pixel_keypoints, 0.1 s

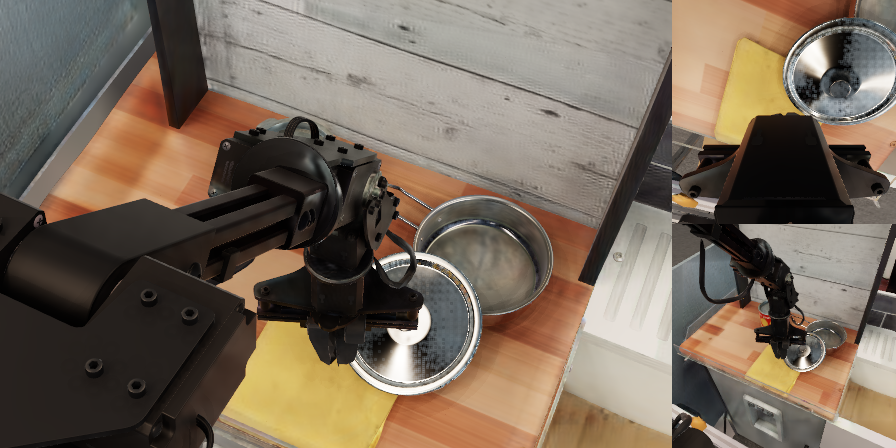R 1 72 632, -1 57 82, 100 6 -3, 0. Camera 621, 0 -54 -84

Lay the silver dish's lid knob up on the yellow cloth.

R495501490464652499547657493
